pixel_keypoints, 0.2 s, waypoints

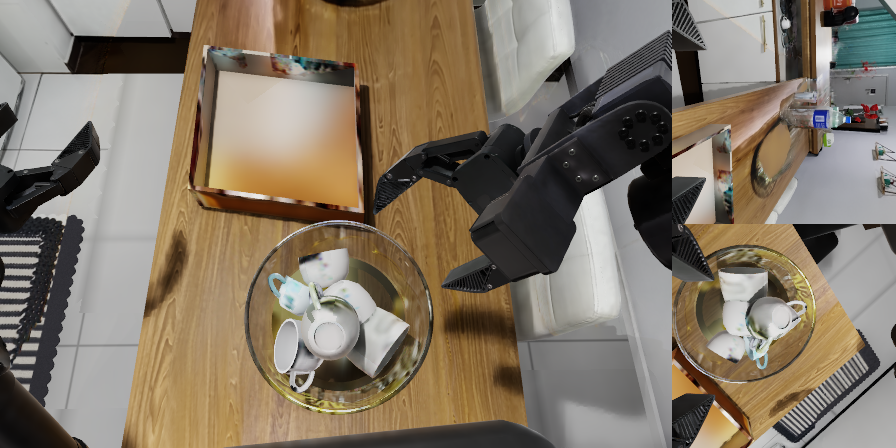R 74 24 485, -50 41 76, -68 -73 -5, 96. L -332 -133 566, 24 -76 60, 97 22 -10, 103. Camera 714, 1 -38 -93

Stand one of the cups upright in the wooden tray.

R600504564581631554495532557
